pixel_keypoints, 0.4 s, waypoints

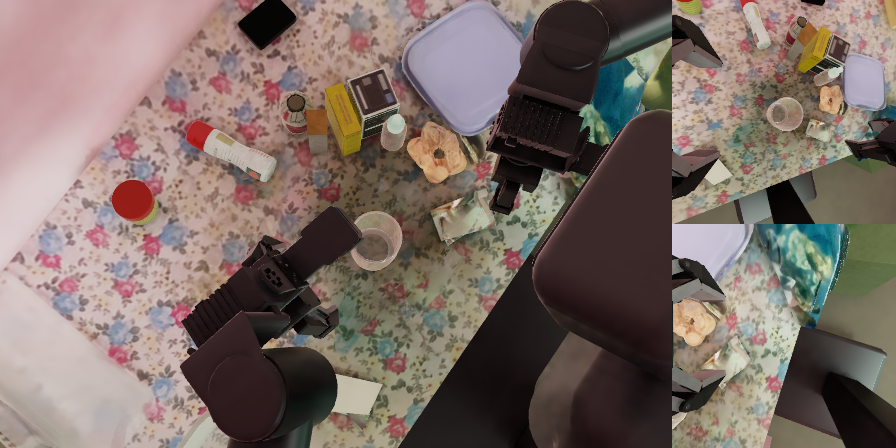R 234 -66 1139, 2 21 98, -31 93 -19, 78. L -39 69 1001, 27 -7 96, 64 76 -12, 89. Camera 1199, 0 -20 -98

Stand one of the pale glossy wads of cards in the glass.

R683410508663397508666495508 L350731526441716510374618512
